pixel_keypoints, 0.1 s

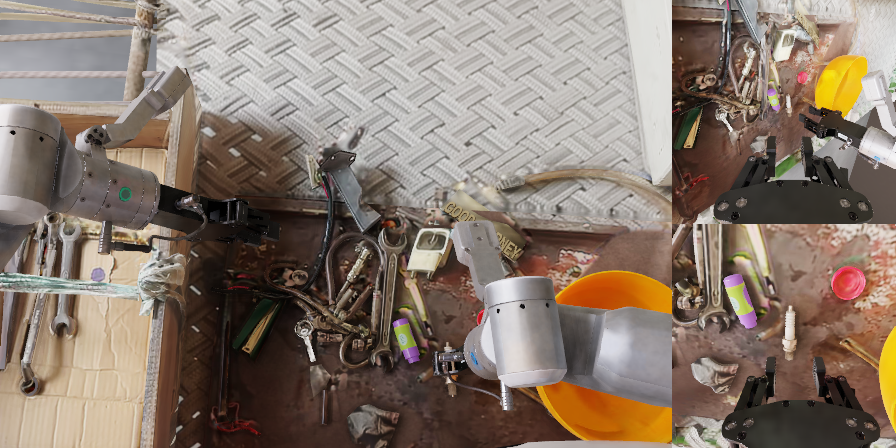R 149 167 908, -5 29 96, 100 -5 6, 34. L -81 9 810, 71 23 67, 70 -20 -68, 23. Camera 988, 0 -31 -95

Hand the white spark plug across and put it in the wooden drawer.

R646693512600717511649712510 L324471500437506498409518502
